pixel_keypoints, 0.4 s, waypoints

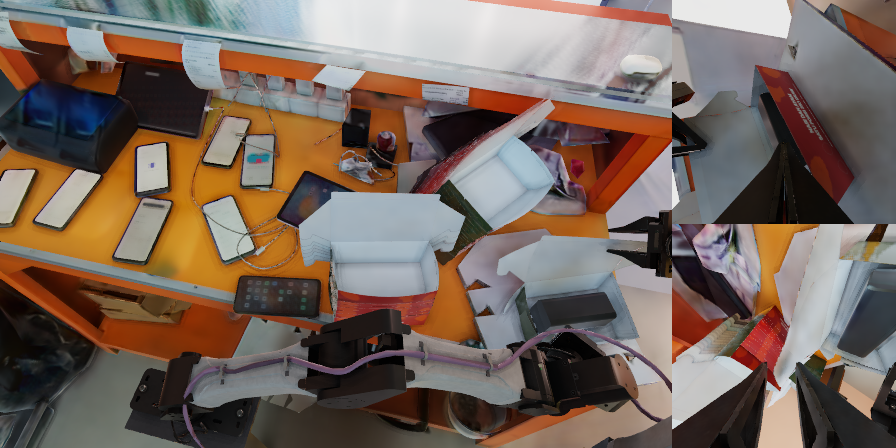R 480 29 730, -49 -2 87, -7 100 -1, 29. L 417 202 742, 62 -21 76, -37 78 51, 0. Camera 812, 0 -56 -83

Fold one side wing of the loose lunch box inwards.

R859534502778508502777546502 L720723509729681510736670510
